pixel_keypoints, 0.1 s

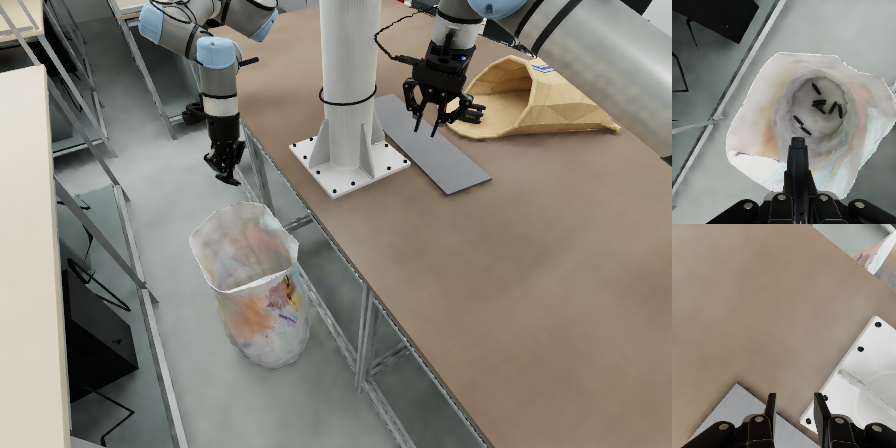R 190 -203 716, -8 64 77, -90 -37 22, 33. L -285 -122 892, -12 80 59, 41 -50 76, 12. Camera 634, -2 -66 -75

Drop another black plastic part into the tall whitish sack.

R607275500600362501578353499 L382371490389435485383439495
